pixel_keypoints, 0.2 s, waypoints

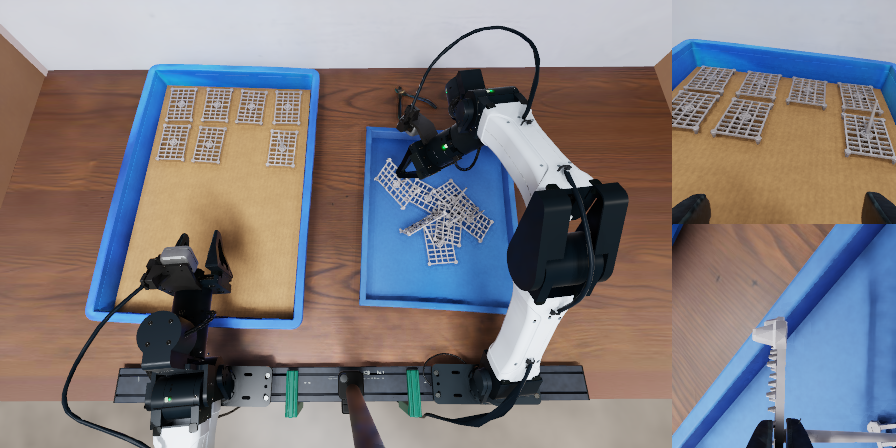R 138 -109 757, -58 28 76, 69 -33 64, 2. L -232 27 627, -3 -91 42, 99 -7 -8, 53. Camera 794, 0 -34 -94

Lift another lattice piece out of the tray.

R608389465560426482565420475 L357623482389518490350519491
